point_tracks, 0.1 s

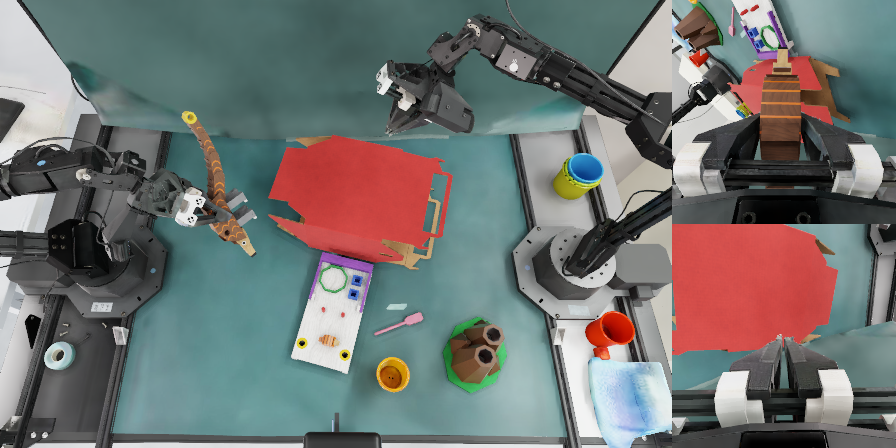R 100 -173 785, -48 50 72, -88 -29 -38, 0. L -202 -21 761, 71 31 63, -57 -28 77, 36. Camera 906, -1 -42 -91
0: (437.0, 75.6, 0.698)
1: (397.8, 128.1, 0.788)
2: (388.4, 123.8, 0.781)
10: (149.2, 186.4, 0.685)
11: (211.9, 207.8, 0.782)
12: (223.7, 216.3, 0.740)

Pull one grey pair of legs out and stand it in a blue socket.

0: (447.0, 91.2, 0.668)
1: (403.5, 140.9, 0.761)
2: (394.1, 137.8, 0.752)
10: (149.2, 194.5, 0.680)
11: (220.7, 214.8, 0.755)
12: (223.7, 218.6, 0.738)
